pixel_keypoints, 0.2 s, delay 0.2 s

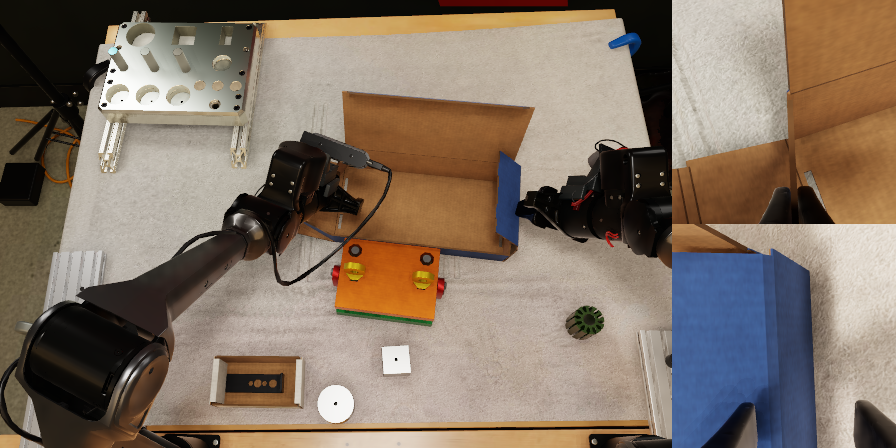R 286 -14 827, -35 -4 94, 89 29 35, 42. L -6 -71 896, 35 -30 89, 90 37 -22, 3. Camera 853, -7 -37 -93

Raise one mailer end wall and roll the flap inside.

R736488518657471513693491516 L465461500502434500491429499
